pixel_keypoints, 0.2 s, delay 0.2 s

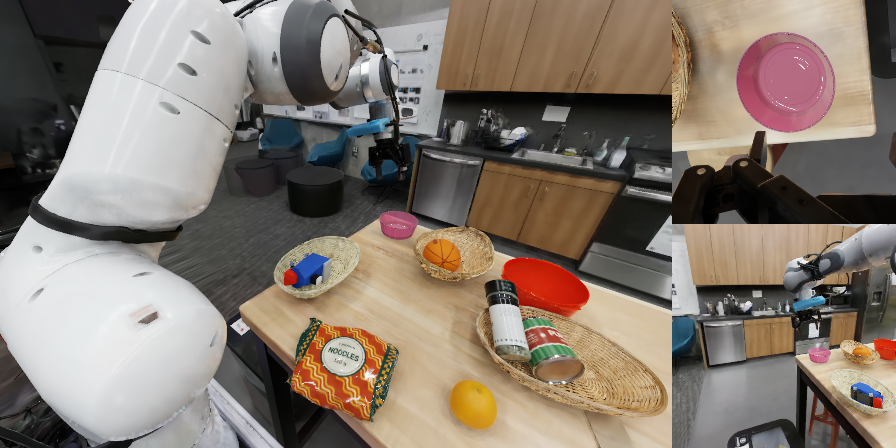R 166 -135 790, 14 95 29, -58 -16 80, 88. Camera 415, 0 -88 -48

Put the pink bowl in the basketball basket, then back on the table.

done
